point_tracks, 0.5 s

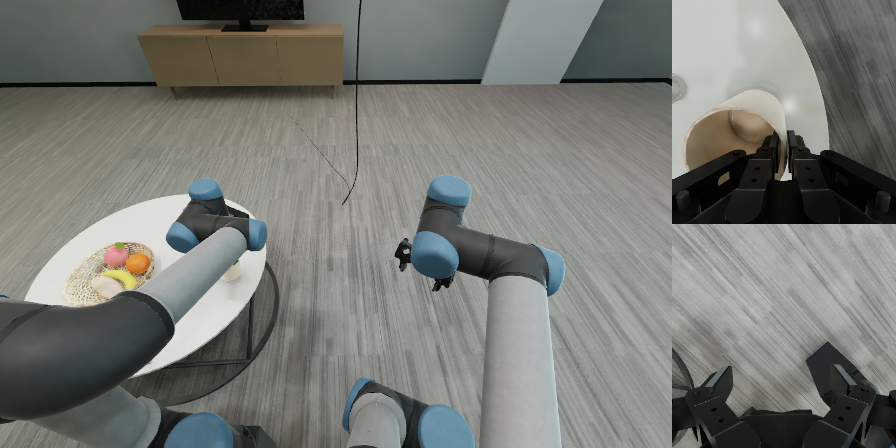R 214 139 744, 0 70 71, 76 46 -46, 85. L -339 114 947, 0 71 71, 88 33 -33, 7. Camera 881, 0 -70 -72
0: (429.5, 247.9, 0.659)
1: (401.3, 267.1, 0.768)
2: (437.6, 289.5, 0.720)
10: (222.5, 233.7, 0.862)
11: (235.8, 260.2, 0.943)
12: (229.5, 257.1, 0.952)

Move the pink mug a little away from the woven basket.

0: (429.5, 247.9, 0.659)
1: (401.3, 267.2, 0.769)
2: (437.6, 289.5, 0.720)
10: (225.3, 232.5, 0.864)
11: (237.6, 258.4, 0.947)
12: (232.9, 256.2, 0.953)
